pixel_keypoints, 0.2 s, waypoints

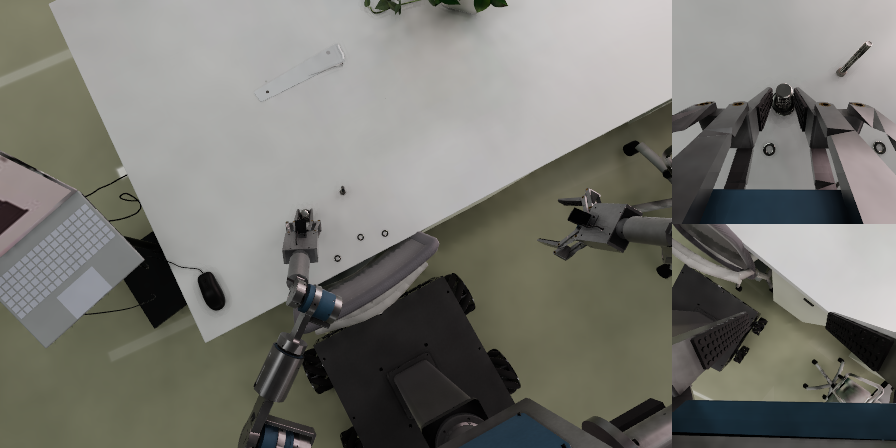R 495 -5 981, -14 -6 99, 46 -89 1, 93. L -86 -26 1179, -1 -48 88, 100 -5 -1, 28. Camera 1205, -1 -15 -99

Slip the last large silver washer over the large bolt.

L467518502482485502457488502
